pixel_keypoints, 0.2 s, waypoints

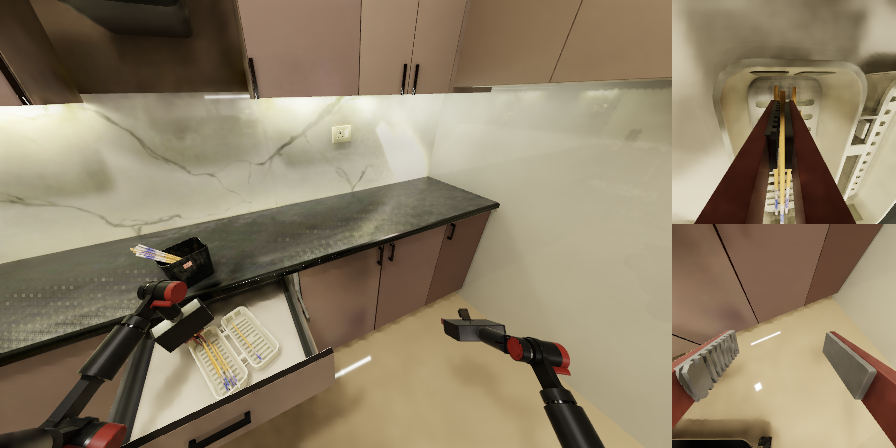R 427 352 785, 3 22 97, 100 -1 -3, 70. L -466 405 756, 9 78 62, 66 -51 55, 3. Base. Camera 580, -2 -86 -51

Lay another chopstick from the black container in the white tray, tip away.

R637658501605645501630645501 L350652504372672508362683500 B500500500
